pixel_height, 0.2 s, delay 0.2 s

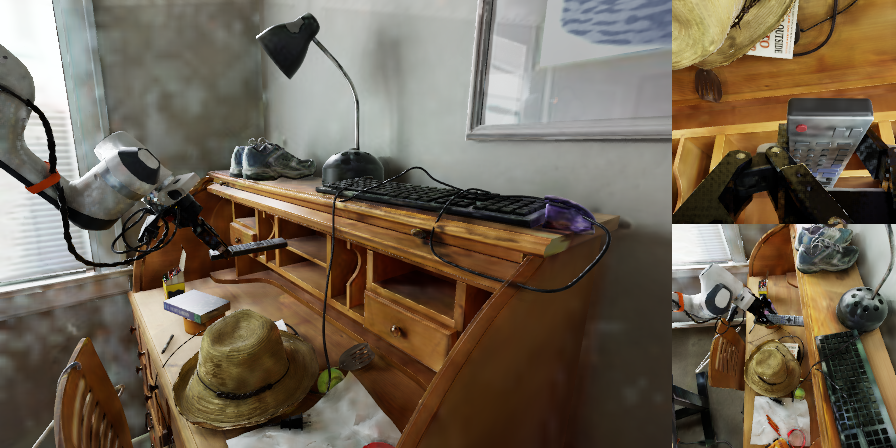R -271 259 832, 58 77 25, -40 1 92, 50. Camera 524, 0 22 98, 100 0 0

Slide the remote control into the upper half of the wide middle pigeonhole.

R231250268503515494480
